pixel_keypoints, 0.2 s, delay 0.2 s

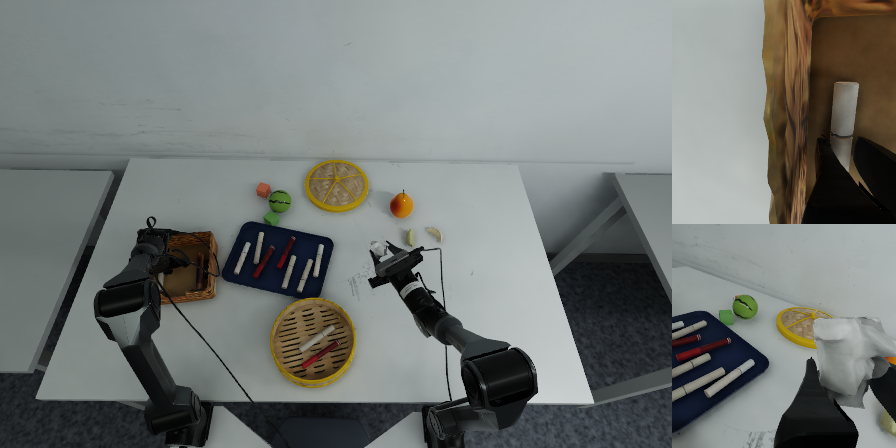R 116 68 987, -43 -62 66, 88 -46 13, 44. L -506 137 1116, -30 44 85, 95 4 31, 24. Camera 1045, 2 -54 -84

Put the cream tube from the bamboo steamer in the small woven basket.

R570590500535547501554532499 L319535441332559446318559449
